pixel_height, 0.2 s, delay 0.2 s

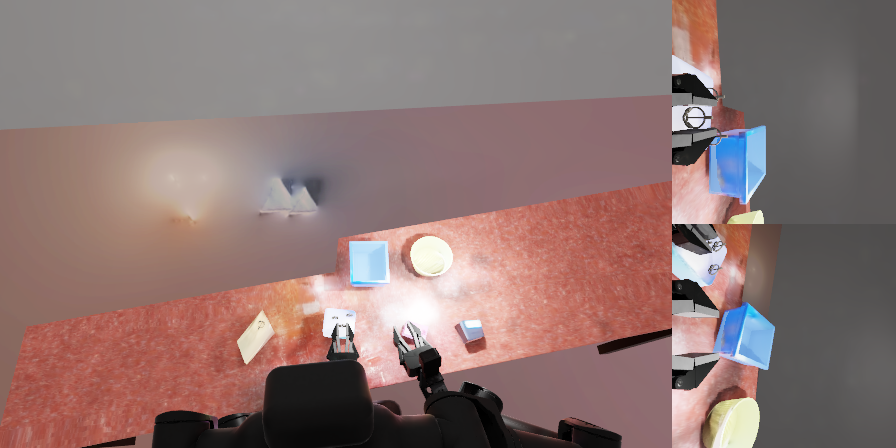R 179 1176 245, -33 31 89, 94 0 35, 33. L 14 1265 267, -1 5 100, 100 1 1, 22. Camera 1344, 0 90 43, 100 0 0

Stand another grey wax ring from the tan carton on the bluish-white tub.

R403330168500500500501 L343329076501501501497
